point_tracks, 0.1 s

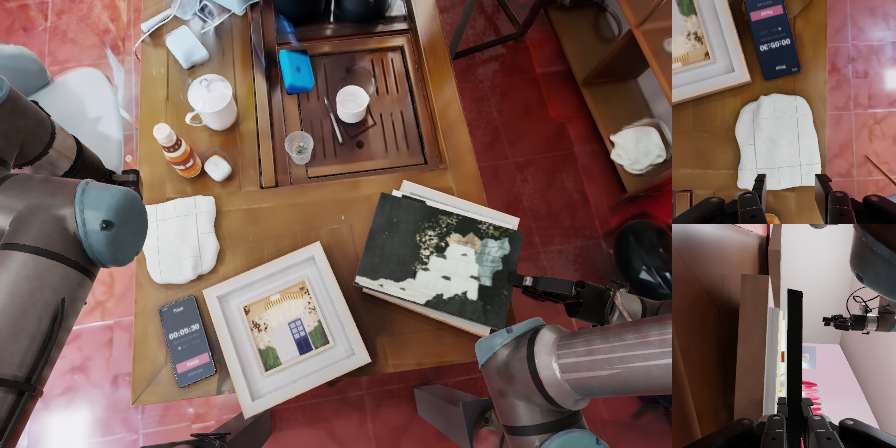R 345 108 785, -95 -29 12, -3 -28 -96, 13. L -350 -32 658, 0 30 95, -99 12 -4, 43. Camera 851, 0 -30 -95
0: (576.9, 298.8, 0.771)
1: (510.5, 280.9, 0.801)
2: (517.1, 278.4, 0.769)
10: (74.7, 173.8, 0.544)
11: (100.7, 206.9, 0.657)
12: (140.0, 202.2, 0.659)

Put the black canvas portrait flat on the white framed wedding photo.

0: (578.8, 298.3, 0.765)
1: (513.1, 279.9, 0.789)
2: (517.2, 278.3, 0.769)
10: (74.7, 173.8, 0.544)
11: (100.5, 206.9, 0.657)
12: (140.2, 202.2, 0.659)
